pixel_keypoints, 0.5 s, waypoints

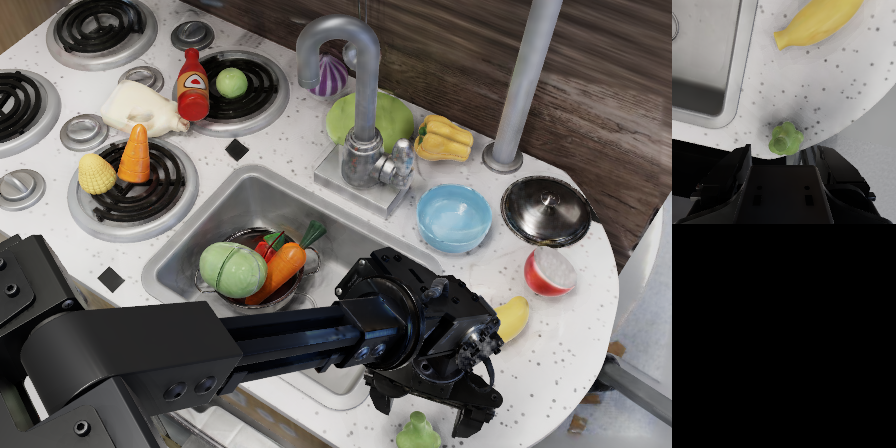R 70 143 569, 0 56 83, 95 26 -18, 50. Camera 620, 0 -57 -82

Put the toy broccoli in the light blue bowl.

R600703555544776542621813545
